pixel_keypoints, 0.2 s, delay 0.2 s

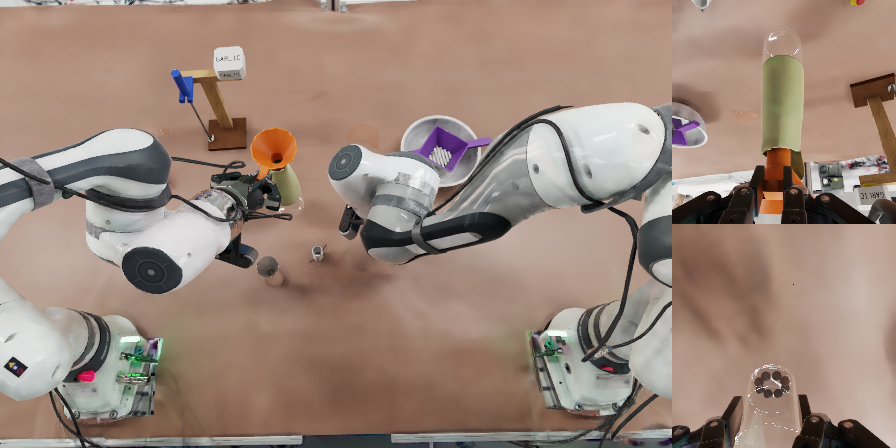R 172 43 1009, 46 42 78, 31 -90 30, 46. L -140 -87 843, 24 -40 88, -95 -30 12, 16. Camera 1055, -1 -33 -94

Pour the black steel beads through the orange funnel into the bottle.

R567456349574507380574489372 L398465500422429499431433501
